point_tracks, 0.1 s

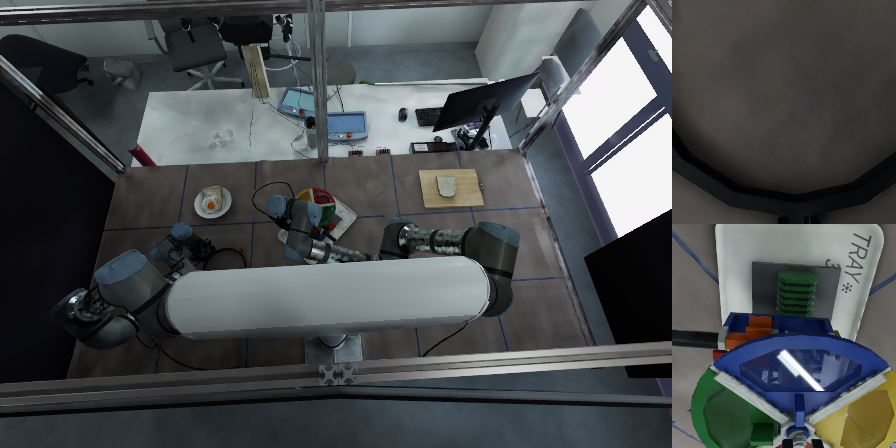R -131 -71 1511, 28 -1 96, -82 -52 23, 16. L -667 159 1727, 0 42 91, -55 76 -35, 16. Camera 1651, 0 -42 -91
0: (296.3, 207.4, 1.396)
1: (310.0, 210.3, 1.507)
2: (303.6, 206.2, 1.516)
10: (197.0, 246.6, 1.618)
11: (203.4, 257.8, 1.721)
12: (208.2, 252.3, 1.733)

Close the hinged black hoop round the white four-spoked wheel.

0: (296.4, 207.4, 1.396)
1: (310.1, 210.3, 1.507)
2: (303.6, 206.2, 1.516)
10: (197.4, 246.8, 1.621)
11: (203.8, 258.0, 1.724)
12: (208.6, 252.5, 1.736)
